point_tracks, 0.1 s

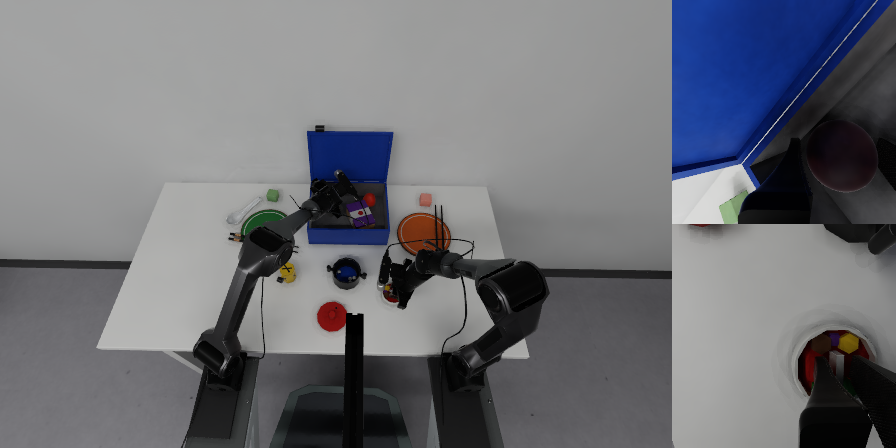R 171 197 1023, -27 48 83, 23 -81 54, 22. L -32 -88 1185, -6 -7 100, 57 82 9, 65. Camera 988, -1 -55 -83
0: (412.5, 276.6, 0.923)
1: (393.1, 297.8, 1.011)
2: (395.1, 284.6, 1.034)
10: (327.7, 198.1, 1.066)
11: (333.6, 208.4, 1.189)
12: (319.5, 187.9, 1.181)

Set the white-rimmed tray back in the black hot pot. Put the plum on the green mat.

0: (412.3, 277.6, 0.923)
1: (393.1, 298.8, 1.012)
2: (395.0, 285.8, 1.035)
10: (327.3, 198.1, 1.067)
11: (333.2, 208.3, 1.190)
12: (319.0, 187.7, 1.182)
